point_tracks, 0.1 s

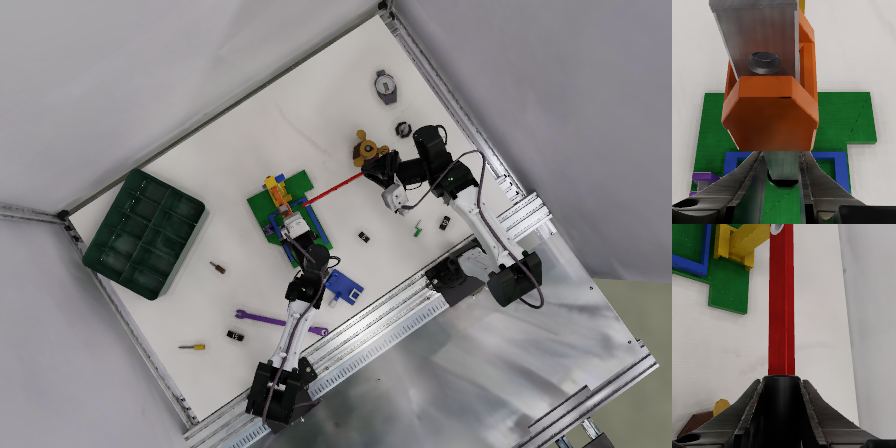R 77 -127 1198, -91 16 37, -37 -71 -60, 20. L -120 -20 1278, -43 -83 34, 89 -46 1, 16. Camera 1425, 0 -8 -100
0: (415.2, 161.9, 1.153)
1: (370.1, 178.4, 1.210)
2: (364.7, 165.7, 1.186)
10: (308.9, 255.5, 1.236)
11: (296.1, 213.0, 1.278)
12: (283.8, 219.3, 1.277)

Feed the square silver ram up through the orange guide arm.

0: (411.9, 162.1, 1.151)
1: (365.2, 173.5, 1.202)
2: (362.7, 167.2, 1.190)
10: (309.0, 255.5, 1.236)
11: (295.1, 213.5, 1.278)
12: (284.7, 218.8, 1.277)
